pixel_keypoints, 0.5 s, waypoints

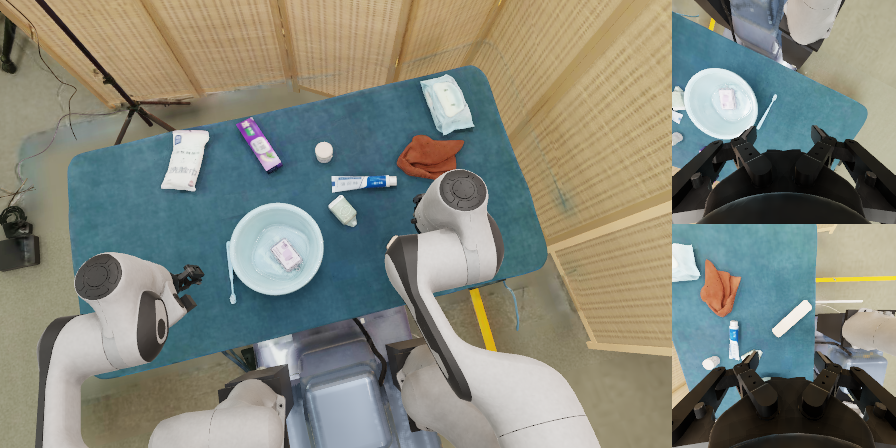R 197 22 934, 2 22 97, 20 95 -22, 85. L -348 155 924, 0 24 97, -78 60 -15, 85. Camera 1227, 0 -24 -97

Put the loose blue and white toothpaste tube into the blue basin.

R561418604552414591558474592 L324596499327625500366580500
